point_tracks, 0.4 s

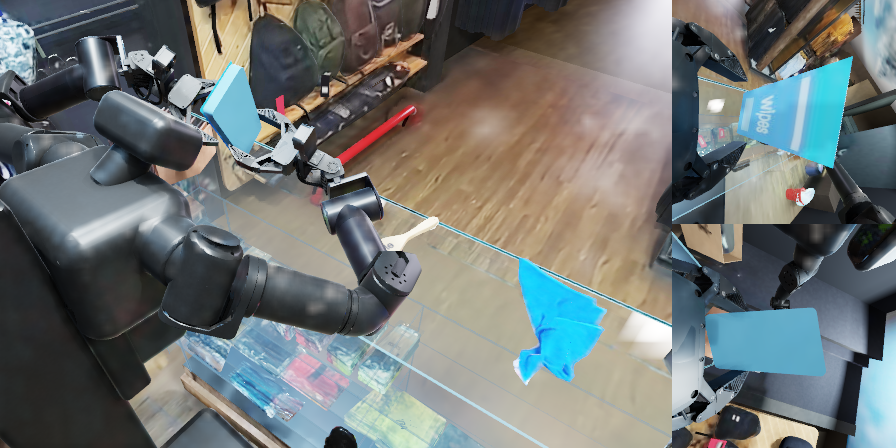R -224 -219 1109, -87 -46 17, 49 -81 32, 98. L -232 -221 1132, 84 53 13, -47 82 -31, 103. Camera 845, 0 -73 -69
0: (282.7, 150.9, 1.089)
1: (223.2, 147.5, 1.090)
2: (251.9, 108.9, 1.128)
10: (191.2, 100.3, 1.116)
11: (222.0, 149.8, 1.113)
12: (250.3, 109.4, 1.151)

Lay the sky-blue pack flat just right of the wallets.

0: (282.7, 151.0, 1.089)
1: (228.4, 140.7, 1.097)
2: (247.2, 115.5, 1.121)
10: (204.5, 111.4, 1.124)
11: (234.2, 161.3, 1.121)
12: (262.6, 121.6, 1.161)
